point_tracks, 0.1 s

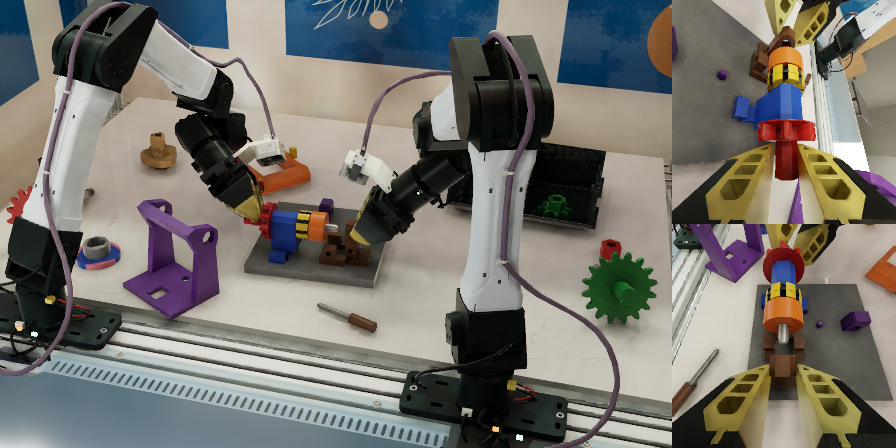R 35 8 1306, -69 53 50, 21 -51 83, 24. L -123 -12 1338, 58 77 -27, -15 -22 -96, 20. Camera 756, 0 -85 -52
0: (418.4, 185.7, 1.246)
1: (356.6, 237.0, 1.288)
2: (362.1, 222.0, 1.324)
10: (213.9, 157.8, 1.370)
11: (253.2, 213.1, 1.319)
12: (259.4, 219.1, 1.357)

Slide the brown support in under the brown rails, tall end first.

0: (419.3, 185.6, 1.248)
1: (359.0, 232.5, 1.299)
2: (361.6, 225.6, 1.316)
10: (213.9, 157.9, 1.370)
11: (254.9, 214.6, 1.328)
12: (258.0, 217.6, 1.347)
